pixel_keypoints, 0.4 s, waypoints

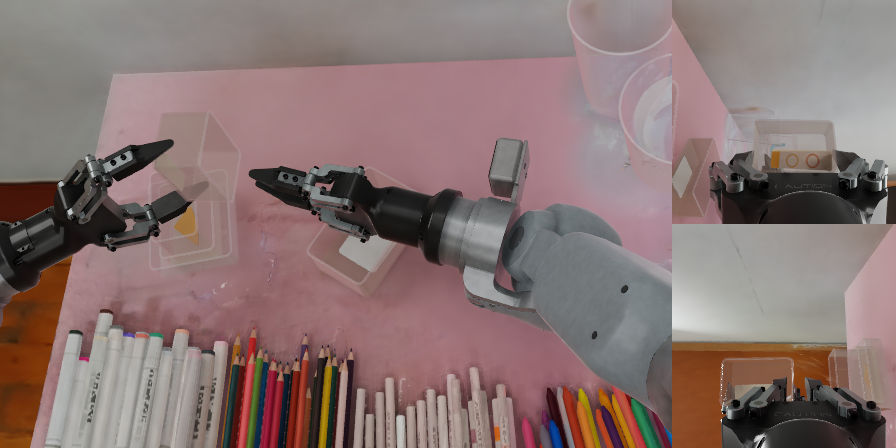R -70 -42 858, -91 -24 34, 23 39 89, 21. L -138 -54 829, 89 -46 -3, -22 -38 -90, 87. Camera 871, -23 -39 -89

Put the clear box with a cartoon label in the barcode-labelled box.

R523474505404416507416440502 L239502500331377504371447496
